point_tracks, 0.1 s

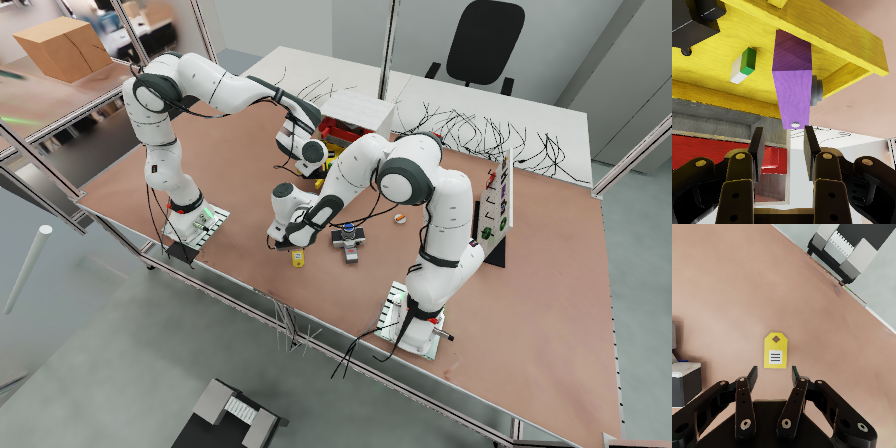R -165 100 1178, 0 59 81, -99 14 -10, 59. L -73 -298 1236, 0 -21 98, -100 4 0, 33. Camera 1069, 0 -59 -81
0: (292.4, 231.5, 1.081)
1: (305.6, 246.7, 1.182)
2: (286.5, 249.5, 1.174)
10: (317.4, 154.7, 1.119)
11: (313.0, 155.7, 1.236)
12: (325.2, 155.2, 1.236)

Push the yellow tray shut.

0: (292.4, 231.5, 1.081)
1: (305.6, 246.7, 1.182)
2: (286.4, 249.4, 1.174)
10: (304.0, 158.2, 1.137)
11: (305.8, 158.7, 1.256)
12: (314.5, 159.5, 1.252)
